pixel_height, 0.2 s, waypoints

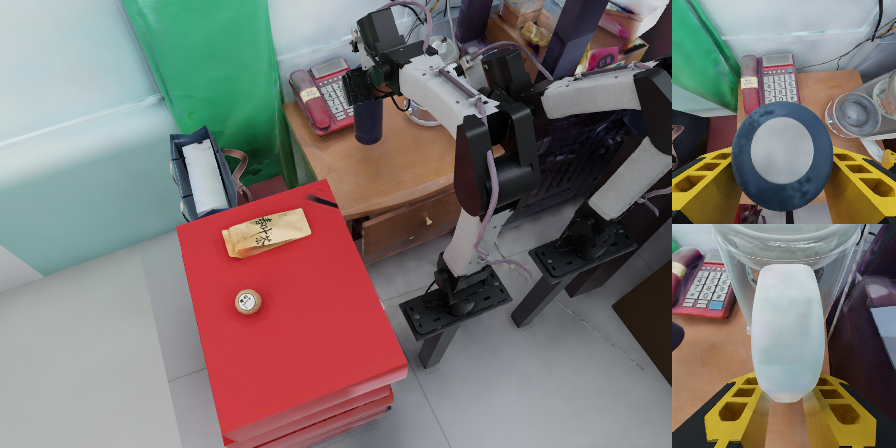R 249 804 793, -38 63 68, 87 -1 50, 25. L 40 707 744, -18 76 62, 95 -2 30, 63. Camera 916, -3 86 51, 100 4 0

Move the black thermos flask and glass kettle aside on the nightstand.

R460095109500505498494 L369087208500500500494
